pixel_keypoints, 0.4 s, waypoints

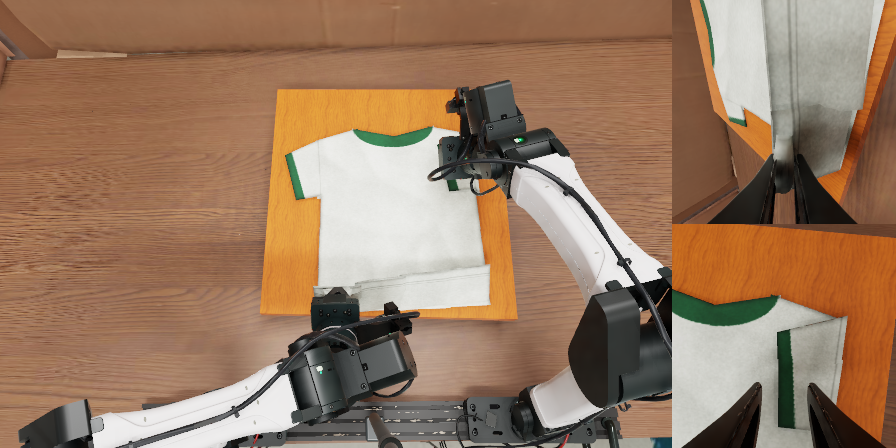R 203 -118 822, -11 -16 98, 99 -12 9, 33. L 2 112 741, 2 -46 89, 3 89 46, 11. Camera 888, -4 -33 -94

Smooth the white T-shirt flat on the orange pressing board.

R645400511600403509633397510 L500688500501616497501601504
